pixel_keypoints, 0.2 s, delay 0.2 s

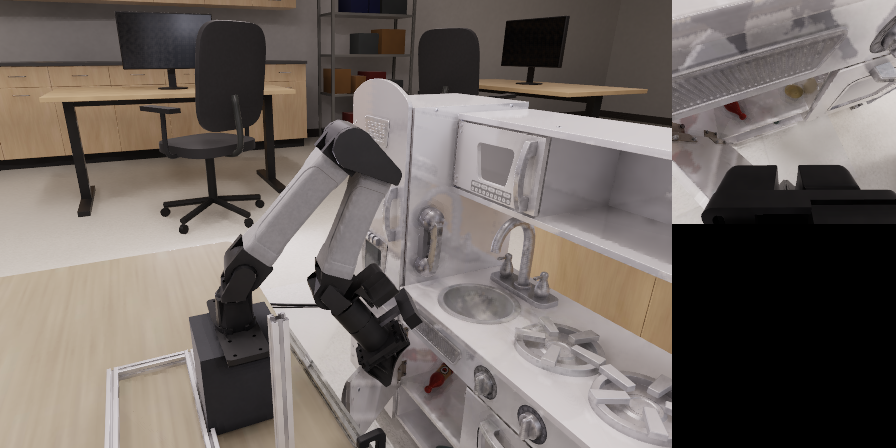R 96 308 903, 61 72 33, 8 36 -93, 0. Camera 734, 0 -94 -35

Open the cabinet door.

R486661540521712543523721544
